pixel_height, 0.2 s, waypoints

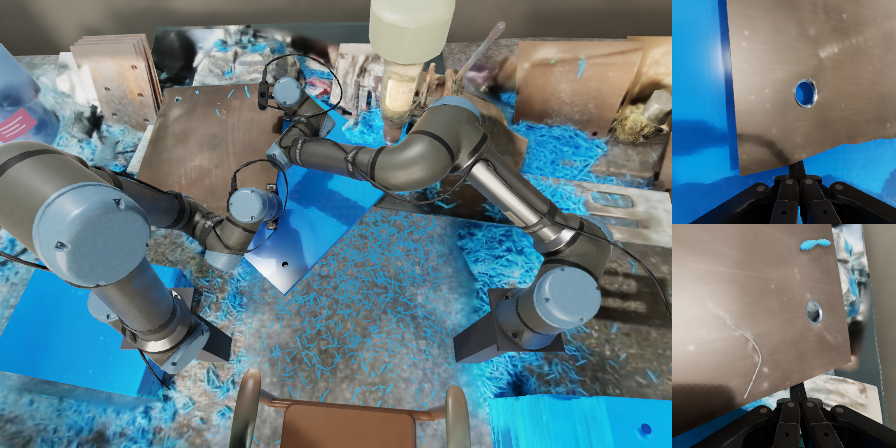R -183 987 963, -13 77 63, 13 -61 78, 1. L -195 970 546, 1 87 49, 2 -49 87, 1. Camera 1005, -2 89 45, 100 2 0

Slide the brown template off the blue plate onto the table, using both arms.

R287104022499499501499 L275206035500498500499
